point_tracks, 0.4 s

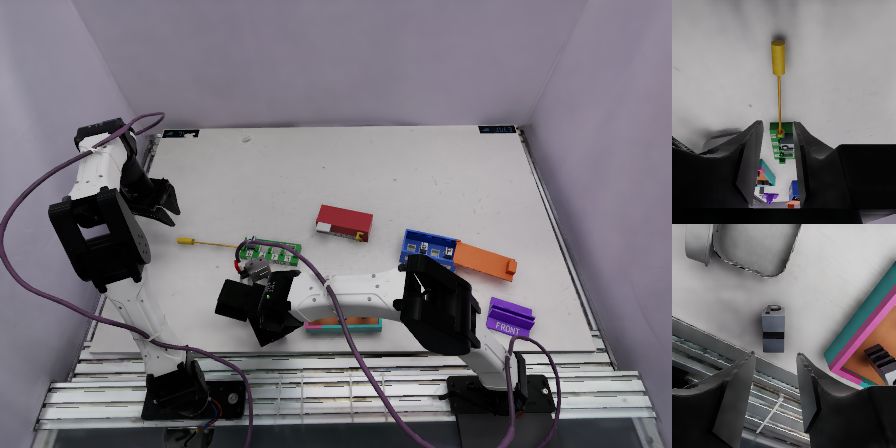R -124 220 859, -19 21 96, 87 -42 26, 38. L -386 -17 947, 2 56 83, 17 -82 55, 30. Camera 881, -2 -56 -83
0: (280.7, 330.3, 0.744)
1: (264.9, 334.7, 0.851)
2: (289.9, 321.3, 0.866)
10: (149.8, 183.6, 0.848)
11: (174.5, 207.9, 0.961)
12: (165.9, 225.3, 0.934)

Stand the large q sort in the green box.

0: (279.8, 333.8, 0.755)
1: (263.8, 337.3, 0.863)
2: (288.8, 324.3, 0.878)
10: (149.9, 183.7, 0.848)
11: (174.5, 208.0, 0.961)
12: (165.9, 225.5, 0.934)
